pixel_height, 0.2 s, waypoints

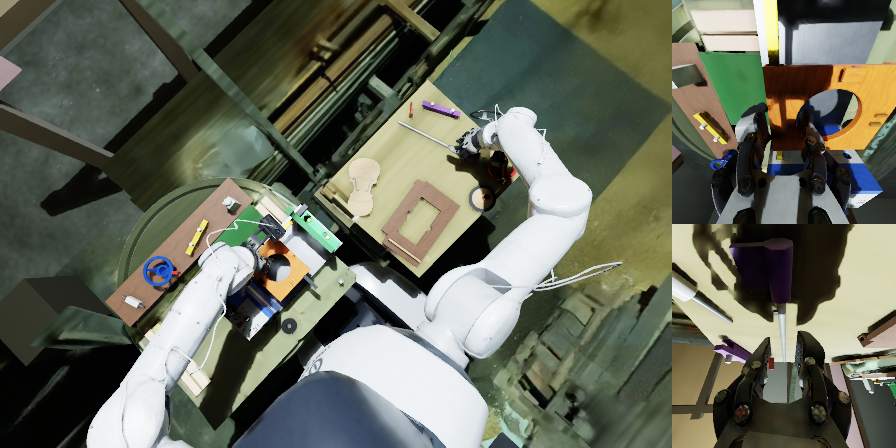R 407 1088 374, -27 95 15, -47 1 -88, 33. L -208 978 11, 12 98 13, 73 0 -68, 39. Camera 1132, 0 99 10, 100 0 0

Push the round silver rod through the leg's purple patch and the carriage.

R453146035502501502501 L263255155500500500461
